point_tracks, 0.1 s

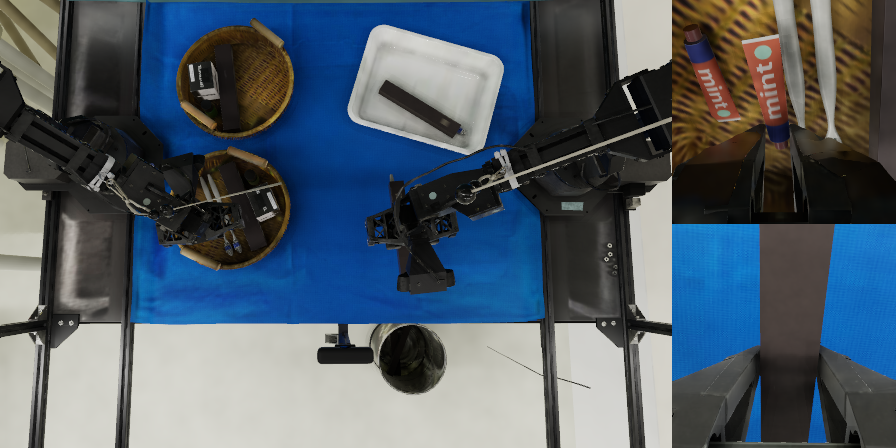R 125 24 861, -1 26 97, -99 10 -4, 27. L -246 15 926, 4 14 99, 97 -25 0, 11. Camera 958, 1 -12 -99
0: (414.4, 219.7, 0.745)
1: (415.6, 235.7, 0.862)
2: (390.8, 238.3, 0.860)
10: (191.8, 222.6, 0.807)
11: (220.3, 229.5, 0.926)
12: (205.1, 233.5, 0.926)

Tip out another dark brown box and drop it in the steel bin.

0: (403.7, 223.1, 0.747)
1: (402.5, 239.4, 0.863)
2: (391.9, 242.4, 0.862)
10: (191.4, 222.3, 0.820)
11: (214.3, 228.3, 0.940)
12: (204.6, 230.8, 0.939)
